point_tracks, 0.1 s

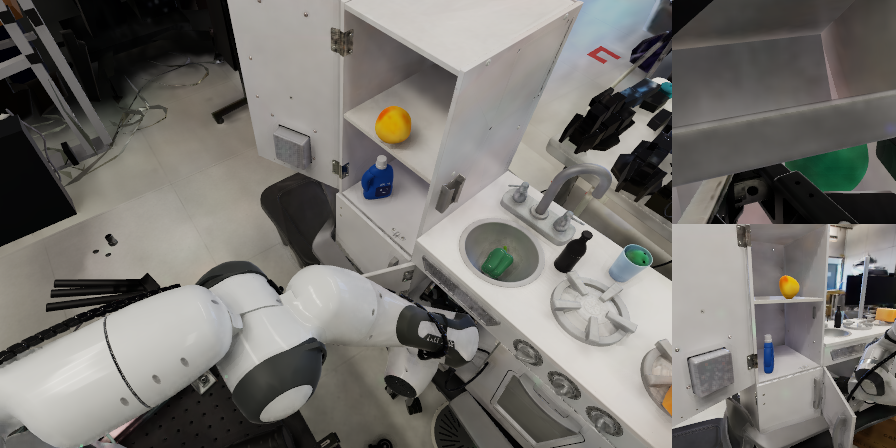R 312 163 1082, 54 -45 71, -78 -57 23, 73. Camera 987, 0 -60 -80
0: (443.3, 318.3, 0.997)
1: (476.9, 300.7, 1.071)
2: (445.3, 278.1, 1.093)

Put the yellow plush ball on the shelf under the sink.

0: (434.2, 328.9, 0.955)
1: (468.9, 310.1, 1.032)
2: (436.9, 286.3, 1.052)
